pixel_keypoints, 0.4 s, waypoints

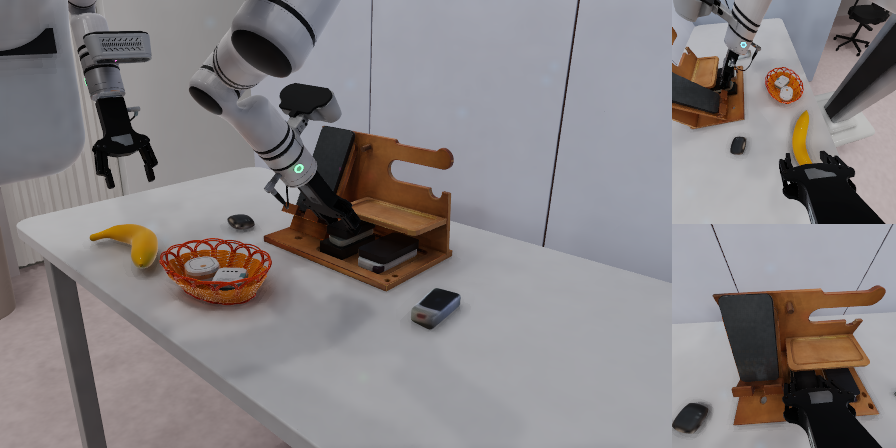R 11 -1 890, 45 55 71, 72 25 -65, 45. L -347 -79 924, 26 97 1, -79 22 -57, 61. Camera 371, 0 -94 -35

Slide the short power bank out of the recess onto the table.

R447439456475502456497514465 L277328500269437498320424502
